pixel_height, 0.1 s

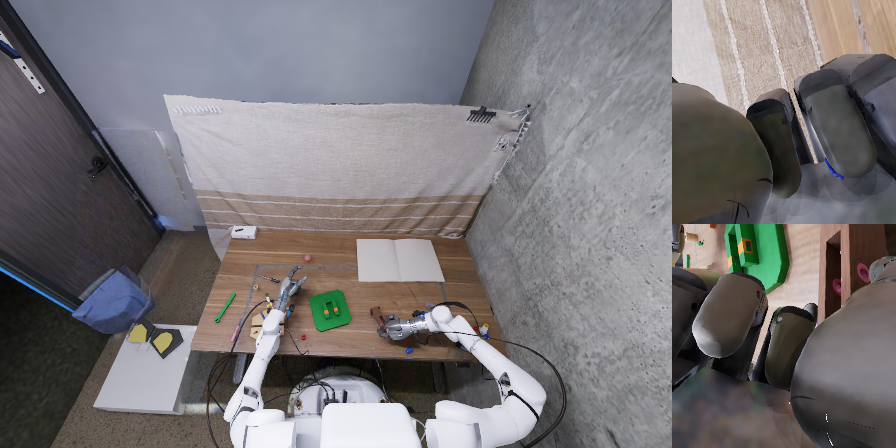R 248 1243 501, -29 75 59, 93 8 36, 49, tips -17 -138 238, -16 -194 238, 4 -138 136, 28 -137 128, 36 -151 114. L -135 1151 705, 90 -16 41, -28 49 82, 95, tips -67 117 222, -70 226 219, -24 140 124, -1 144 121, 16 150 113. Camera 1317, 1 74 67, 100 -1 0

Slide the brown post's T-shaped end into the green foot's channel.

R384324067500500500499
